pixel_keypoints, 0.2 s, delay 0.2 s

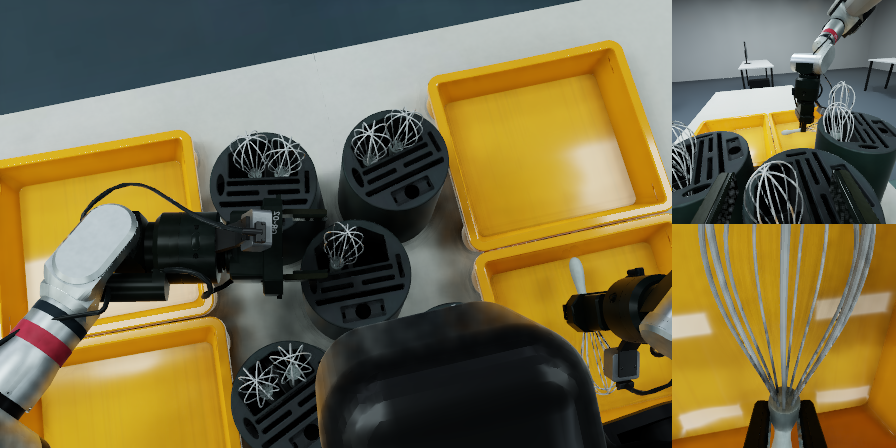R 387 133 1033, -12 13 98, -99 7 -13, 14. L -18 26 835, 100 -1 8, 3 97 -22, 62. Camera 1097, 0 -23 -97

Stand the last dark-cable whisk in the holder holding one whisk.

R795626491758626491746628493 L382531491480580492478477493
